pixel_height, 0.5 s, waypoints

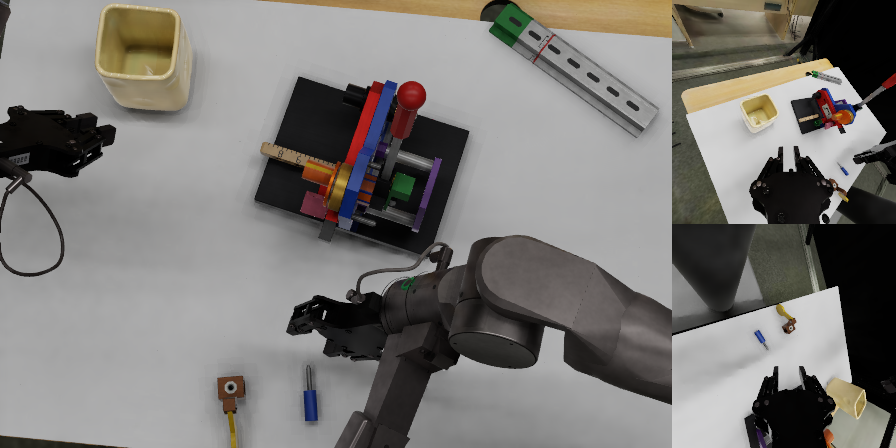R -18 988 98, -55 84 -2, -77 -50 39, 37. L -221 915 278, 59 70 39, 77 -34 -54, 18. Camera 1087, 0 98 20, 100 0 0

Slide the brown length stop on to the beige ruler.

R283368083467559499501 L094130172500500500501
